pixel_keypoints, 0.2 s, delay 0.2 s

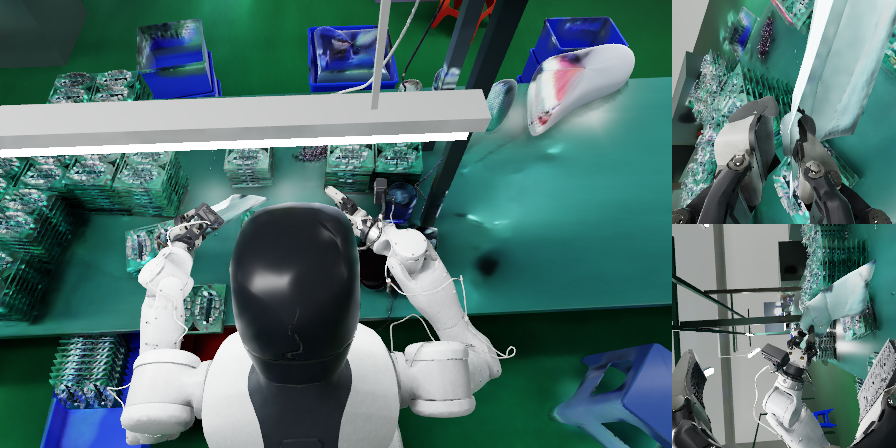R -21 -54 1020, -76 -51 40, 7 55 84, 119. L -384 -24 1100, 3 -63 78, 58 64 50, 7. Camera 1216, 0 -50 -87

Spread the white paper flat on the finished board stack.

R529504500489442497494493503 L324514508330476502327468503
